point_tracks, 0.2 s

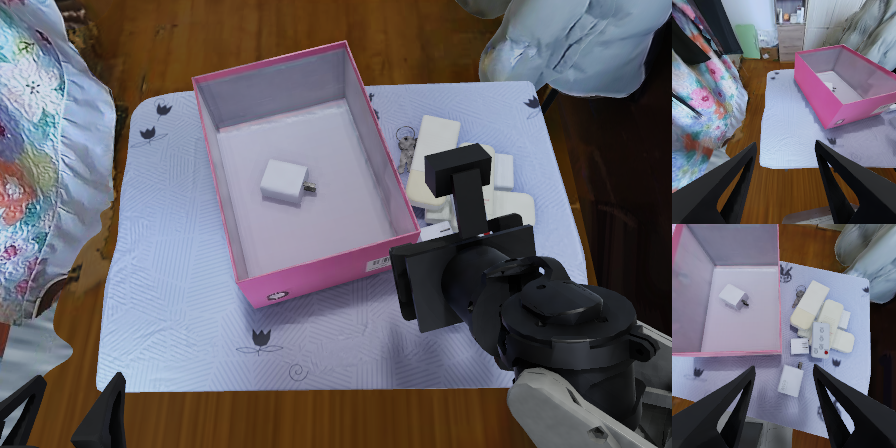R 99 23 441, -12 -24 96, 97 -24 6, 68. L -219 140 382, 0 -62 78, 100 -1 -2, 68. Base. Camera 551, -1 -40 -92
0: (494.1, 295.7, 0.326)
1: (394.1, 259.1, 0.439)
2: (480.5, 236.6, 0.444)
10: (-9.9, 560.7, 0.288)
11: (127.4, 389.0, 0.381)
12: (24.6, 389.8, 0.382)
base: (0.000, 0.000, 0.000)

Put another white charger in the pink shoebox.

0: (503.4, 308.9, 0.330)
1: (409.1, 265.7, 0.446)
2: (498.7, 253.9, 0.448)
10: (-13.6, 561.7, 0.287)
11: (126.0, 389.2, 0.380)
12: (20.4, 389.9, 0.381)
